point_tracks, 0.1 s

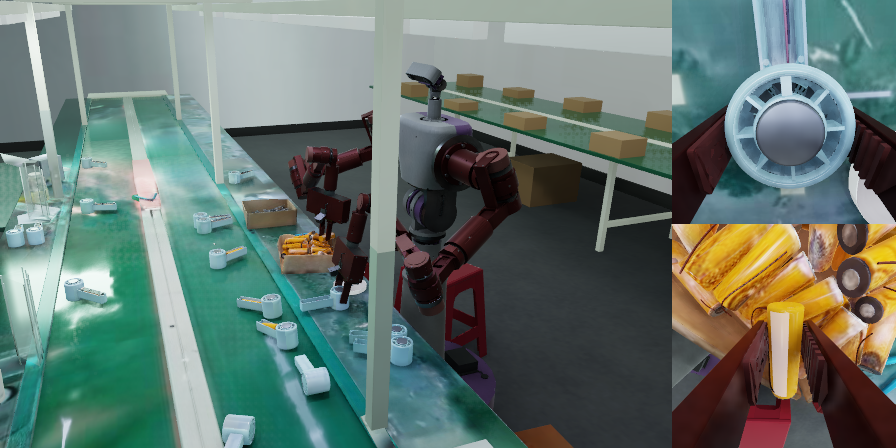R -40 41 2128, -11 92 37, -78 -31 55, 21. L 14 214 1796, -21 94 27, -30 -32 90, 57. Camera 857, 0 -94 -34
0: (328.3, 204.1, 2.084)
1: (329.3, 237.2, 2.116)
2: (320.5, 233.6, 2.139)
10: (349.3, 258.1, 1.764)
11: (336.8, 289.3, 1.830)
12: (344.5, 300.3, 1.761)

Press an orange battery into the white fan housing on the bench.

0: (327.8, 198.7, 2.076)
1: (326.7, 231.2, 2.114)
2: (322.4, 229.4, 2.125)
10: (349.3, 258.1, 1.764)
11: (338.8, 292.1, 1.812)
12: (342.4, 297.3, 1.780)
